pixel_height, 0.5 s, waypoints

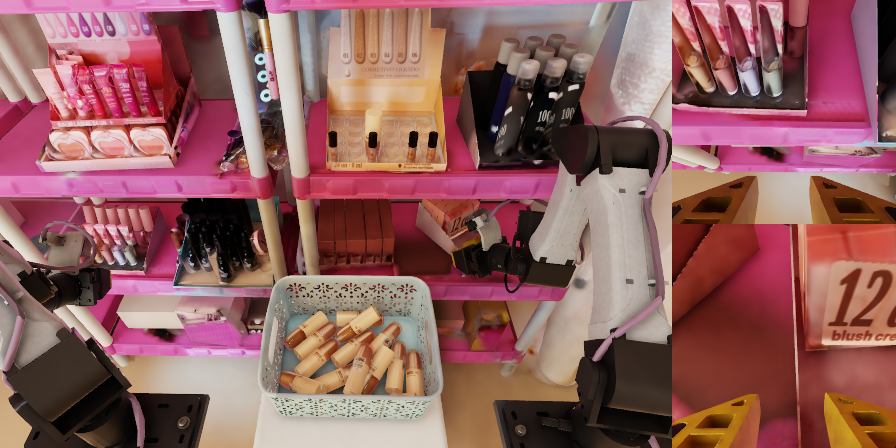R 262 697 592, -52 53 67, 82 6 58, 33. L -493 635 487, 2 65 76, 100 0 -3, 26. Camera 740, -2 71 70, 100 3 0

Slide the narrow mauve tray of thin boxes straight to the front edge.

R459248037501502499501 L096278105500500500499
